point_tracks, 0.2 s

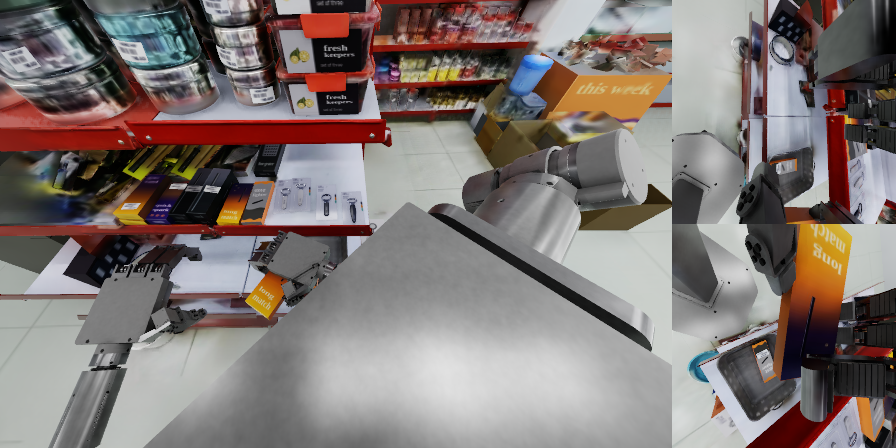R -133 139 554, -23 62 75, 58 70 -41, 60, tips -58 -63 138, -80 -135 144, -54 -149 141, -6 -90 64. L -330 148 487, 16 38 91, -46 -78 41, 108, tips -60 57 144, -86 178 129, -65 205 125, -11 105 32. Base. Head -45 55. Camera 878, -2 -58 -81
0: (286.3, 254.3, 0.465)
1: (276.4, 266.5, 0.571)
2: (291.4, 291.9, 0.538)
3: (-0.058, -0.063, 0.138)
4: (-0.080, -0.135, 0.144)
5: (-0.054, -0.149, 0.141)
6: (-0.006, -0.090, 0.064)
10: (134.1, 283.3, 0.378)
11: (183.2, 265.6, 0.513)
12: (193.9, 318.1, 0.461)
13: (-0.060, 0.057, 0.144)
14: (-0.086, 0.178, 0.129)
15: (-0.065, 0.205, 0.125)
16: (-0.011, 0.105, 0.032)
base: (0.000, 0.000, 0.000)
head: (-0.784, 0.959)

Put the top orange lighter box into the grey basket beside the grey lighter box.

0: (295.2, 261.7, 0.486)
1: (286.8, 276.8, 0.587)
2: (298.3, 294.5, 0.562)
3: (-0.058, -0.062, 0.138)
5: (-0.053, -0.149, 0.141)
10: (134.1, 283.3, 0.378)
11: (183.2, 265.4, 0.513)
12: (193.9, 318.2, 0.461)
13: (-0.061, 0.057, 0.144)
14: (-0.087, 0.179, 0.129)
head: (-0.782, 0.958)
